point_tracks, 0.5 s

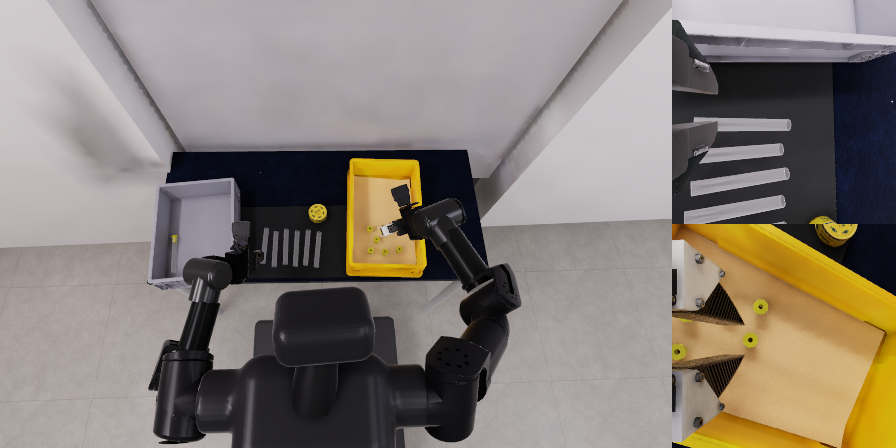R 199 11 1393, -15 5 99, 93 -34 16, 35. L -297 99 1330, -5 -14 99, 100 2 5, 25. Camera 1385, 1 -39 -92
0: (400.0, 225.4, 1.274)
1: (382.9, 229.4, 1.388)
2: (396.4, 224.3, 1.397)
10: (246.0, 259.8, 1.212)
11: (258.8, 252.0, 1.332)
12: (246.0, 251.7, 1.329)

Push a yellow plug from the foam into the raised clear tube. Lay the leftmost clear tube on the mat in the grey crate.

0: (400.0, 225.4, 1.274)
1: (382.9, 229.5, 1.388)
2: (396.5, 224.3, 1.397)
10: (252.1, 264.5, 1.243)
11: (265.7, 257.2, 1.362)
12: (253.5, 256.9, 1.362)
